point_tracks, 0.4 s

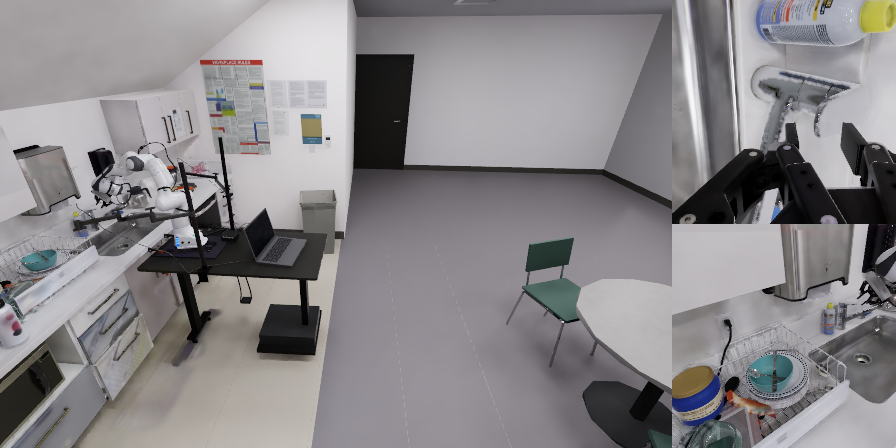R -1829 -144 2523, -66 65 37, -74 -62 -25, 38. Camera 1231, 0 -89 -45
0: (106.0, 194.7, 2.479)
1: (103.2, 207.7, 2.530)
2: (96.3, 203.0, 2.516)

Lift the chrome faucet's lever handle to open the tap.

0: (104.5, 195.2, 2.483)
1: (101.7, 207.9, 2.536)
2: (94.8, 203.1, 2.521)
